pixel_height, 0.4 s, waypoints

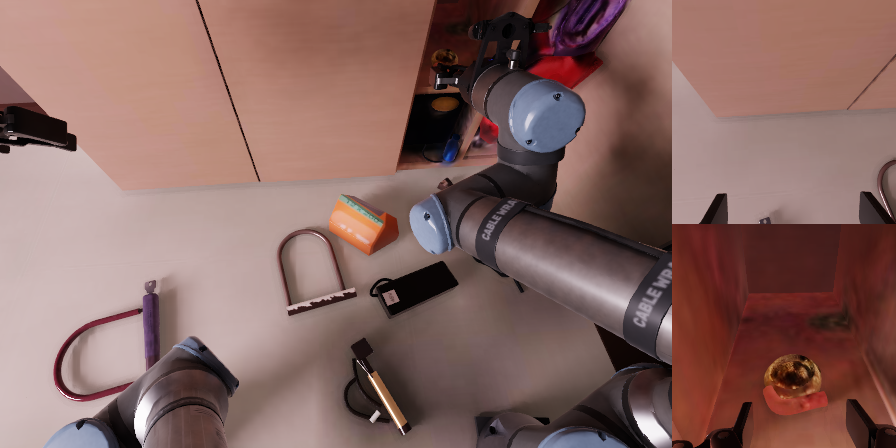R 227 444 577, -7 45 89, 100 1 7, 66. L -388 346 307, 3 88 47, 100 -3 0, 88. Camera 754, -1 88 48, 100 1 0

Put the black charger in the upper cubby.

R462068325500500500501
